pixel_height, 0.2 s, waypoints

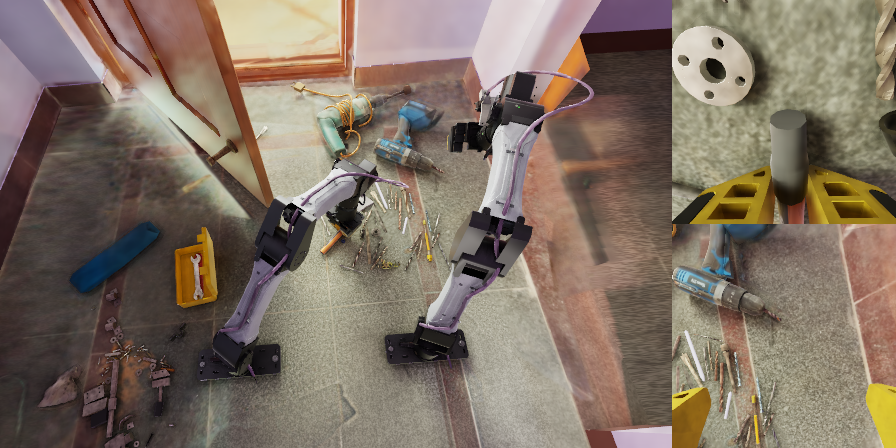R 334 702 589, 2 87 49, 100 1 -7, 94. L 9 951 488, -8 99 -9, 76 1 -65, 16. Camera 964, -1 88 47, 100 1 0

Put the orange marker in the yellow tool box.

R476145262500500499501 L341231013497500501484
